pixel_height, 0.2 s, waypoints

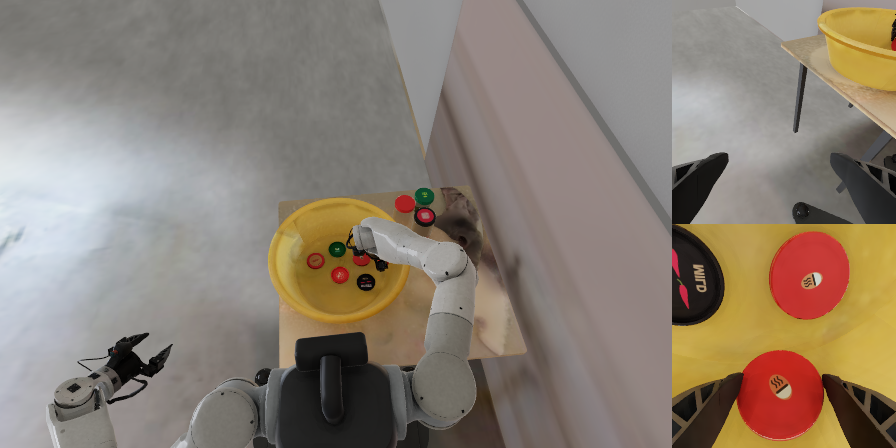R 138 1244 670, 21 96 20, -13 -17 98, 66. L -547 1116 330, 35 58 74, 91 -2 -41, 82. Camera 1301, -2 84 55, 100 3 0

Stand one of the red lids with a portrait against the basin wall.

R383257056500500500489
